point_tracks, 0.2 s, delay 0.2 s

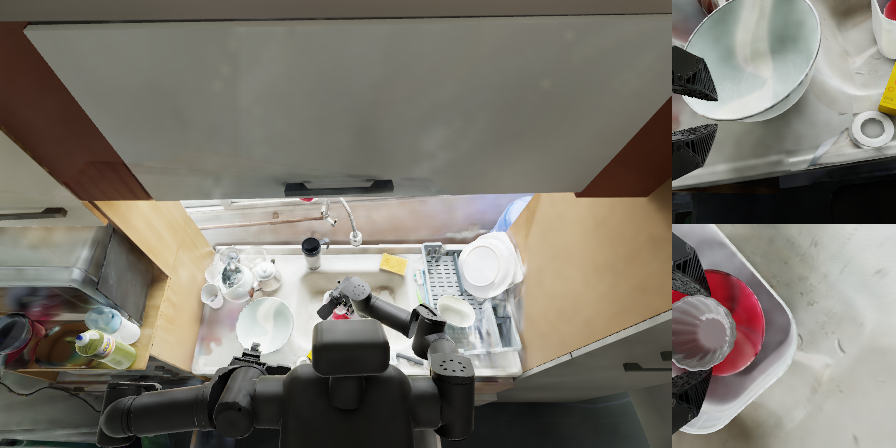R 20 353 1484, -6 47 88, -71 -64 30, 64. L -280 448 1204, -12 16 98, -22 96 -18, 23. Camera 1509, -1 -54 -84
0: (342.7, 299.2, 1.379)
1: (347.7, 314.3, 1.472)
2: (333.7, 300.2, 1.497)
10: (250.6, 361.8, 1.087)
11: (253.1, 360.4, 1.200)
12: (256.3, 347.6, 1.208)

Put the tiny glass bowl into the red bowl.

0: (342.5, 299.9, 1.387)
1: (346.9, 314.3, 1.481)
2: (334.1, 301.4, 1.504)
10: (250.5, 361.8, 1.087)
11: (253.1, 360.5, 1.200)
12: (256.4, 347.4, 1.208)
